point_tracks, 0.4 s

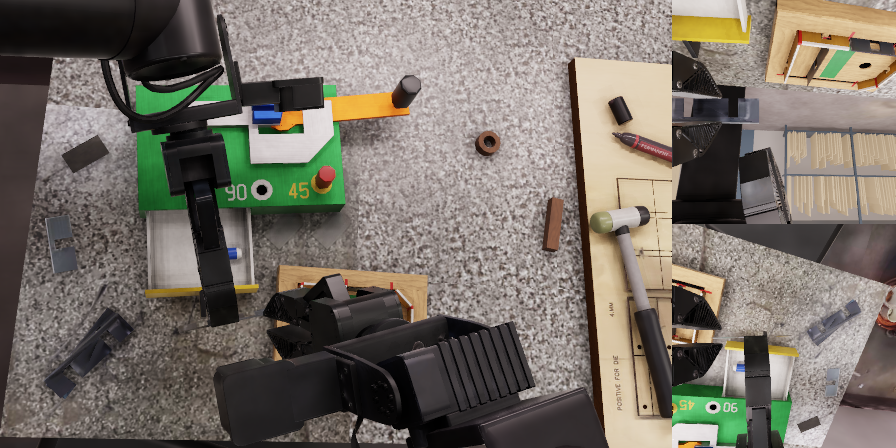R -46 87 737, -46 -4 89, -13 -99 -11, 12. L -107 78 776, 16 98 15, 22 12 -97, 22. Camera 866, 18 -23 -96
0: (348.4, 345.0, 0.630)
1: (286.5, 339.8, 0.738)
2: (281.6, 304.4, 0.735)
10: (198.2, 181.3, 0.757)
11: (223.4, 313.0, 0.756)
12: (219.8, 303.3, 0.796)

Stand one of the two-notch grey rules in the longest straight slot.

0: (335.3, 348.4, 0.638)
1: (274.0, 341.8, 0.745)
2: (268.6, 306.0, 0.741)
10: (201.8, 182.2, 0.761)
11: (225.0, 312.4, 0.763)
12: (221.6, 305.8, 0.793)
